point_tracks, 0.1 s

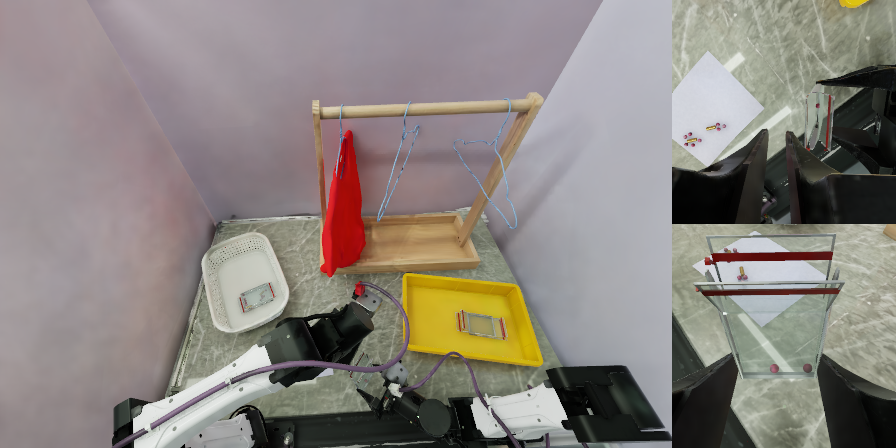R 81 390 697, -78 -29 55, 59 -63 50, 66. L 26 276 628, 38 18 91, 81 42 -42, 14. Camera 893, -3 -66 -75
0: (412.6, 410.1, 0.632)
1: (358.8, 394.7, 0.676)
2: (376.8, 363.5, 0.719)
10: (326.0, 359.9, 0.518)
11: (353.9, 350.3, 0.620)
12: (341.6, 341.2, 0.635)

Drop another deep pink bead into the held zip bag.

0: (412.6, 410.2, 0.632)
1: (360.2, 392.3, 0.679)
2: (375.7, 365.6, 0.716)
10: (307.1, 357.0, 0.532)
11: (336.9, 357.6, 0.628)
12: (327.2, 346.3, 0.645)
